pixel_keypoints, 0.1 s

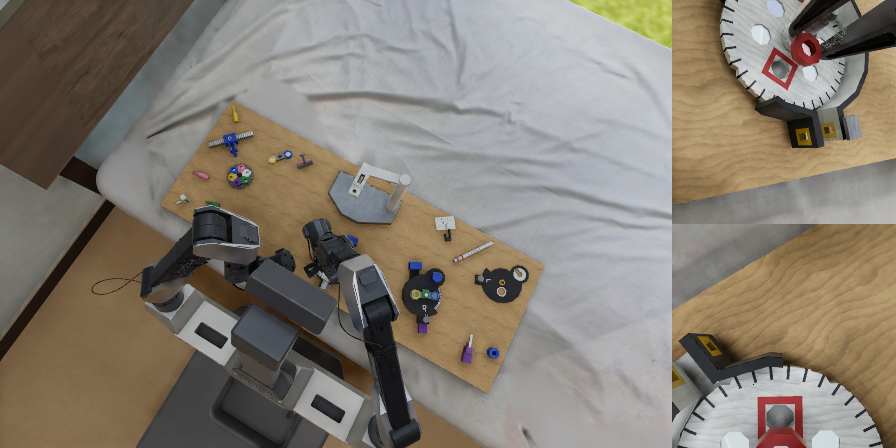R -25 124 1168, -2 23 97, -51 -84 19, 19. L -113 184 1128, 52 35 78, 70 35 -62, 26. Camera 1229, 0 -23 -97

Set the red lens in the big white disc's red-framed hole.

R492554509493567510490559506 L434580500465599502457591498
